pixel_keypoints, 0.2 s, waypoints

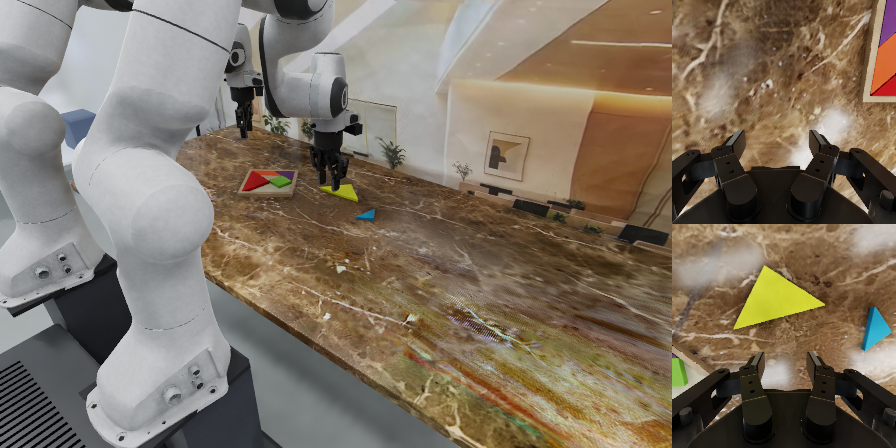R -20 -116 1122, 0 84 54, 65 41 -64, 47. L -301 -312 1386, -1 84 54, -4 54 -84, 70. Camera 578, 0 -84 -54

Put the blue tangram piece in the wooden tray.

R499378486490434490509448485 L407309500409368503414357497
